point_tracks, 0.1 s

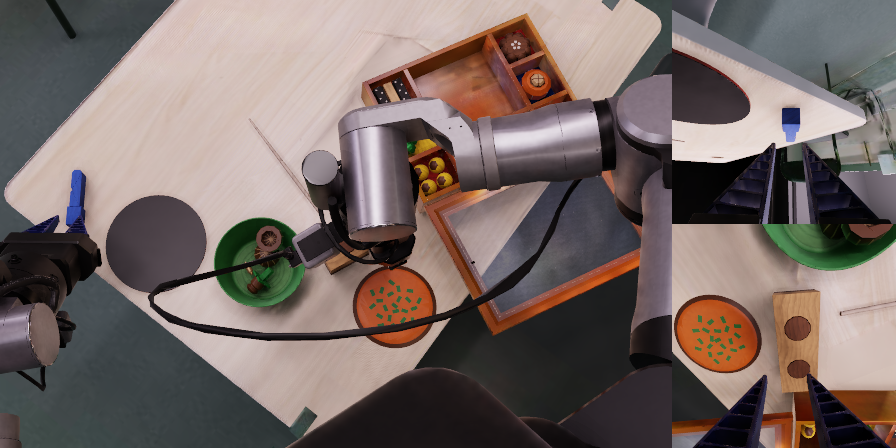R 54 10 1075, 0 26 97, -46 -86 23, 41. L -355 -2 1097, 0 -40 92, -100 -1 -1, 29. Camera 1105, 0 -27 -96
0: (382.8, 205.9, 0.959)
1: (389.0, 252.1, 1.068)
2: (366.6, 211.4, 1.082)
10: (38.2, 262.9, 0.987)
11: (49.2, 222.6, 1.097)
12: (86.1, 222.8, 1.097)

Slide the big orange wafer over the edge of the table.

0: (409.1, 224.6, 0.956)
1: (412.2, 269.4, 1.065)
2: (390.6, 229.0, 1.079)
10: (38.2, 262.8, 0.987)
11: (49.2, 222.5, 1.097)
12: (86.1, 222.7, 1.097)
